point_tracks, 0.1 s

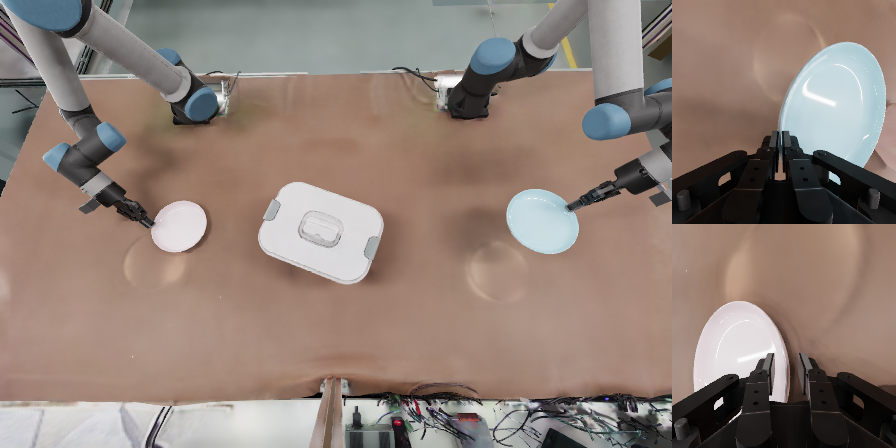R -634 -5 970, 51 66 55, -79 10 60, 23. L 641 -49 775, -46 47 75, -81 12 -57, 3. Camera 940, -2 -34 -94
0: (113.7, 197.0, 0.904)
1: (149.6, 221.8, 0.958)
2: (144.5, 223.1, 0.983)
10: (630.5, 179.5, 0.685)
11: (573.9, 205.9, 0.768)
12: (576.8, 205.2, 0.782)

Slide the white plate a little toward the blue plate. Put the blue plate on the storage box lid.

0: (108.5, 196.2, 0.889)
1: (147.3, 219.0, 0.952)
2: (142.4, 219.4, 0.979)
10: (630.6, 179.5, 0.684)
11: (574.2, 205.9, 0.769)
12: (576.7, 205.3, 0.781)
